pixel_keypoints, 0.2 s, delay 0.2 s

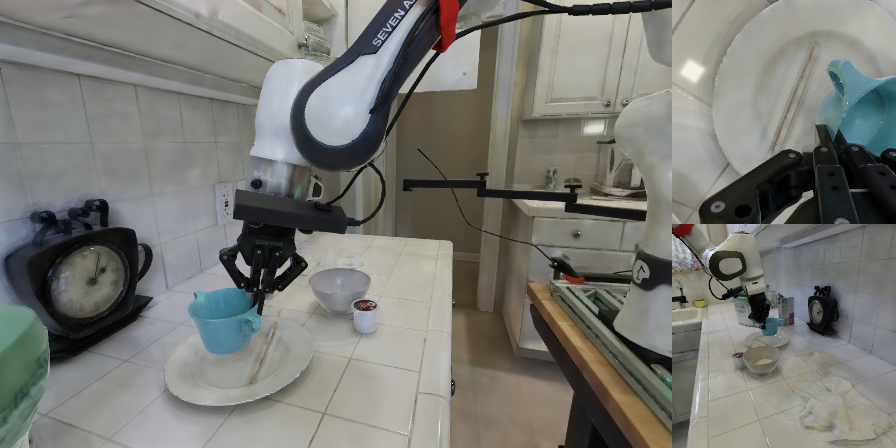R -119 123 488, -20 97 16, -92 -13 -36, 4. Camera 324, -2 -97 -24

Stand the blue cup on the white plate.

R437508500430623499417622502
